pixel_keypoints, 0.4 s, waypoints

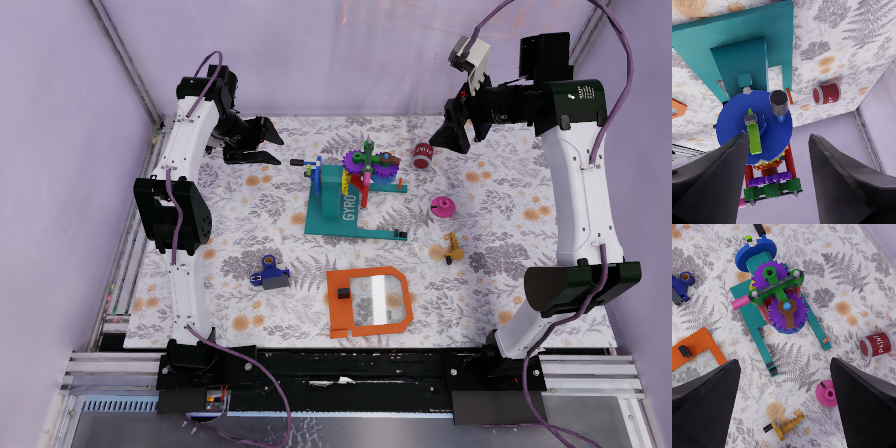R 193 -179 776, -74 -13 66, 51 -75 43, 69. L -143 -168 1001, 40 30 87, 11 -95 29, 44. Camera 965, -1 -51 -86

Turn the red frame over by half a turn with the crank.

R671350500594379498616329501 L408356508441375507437415503
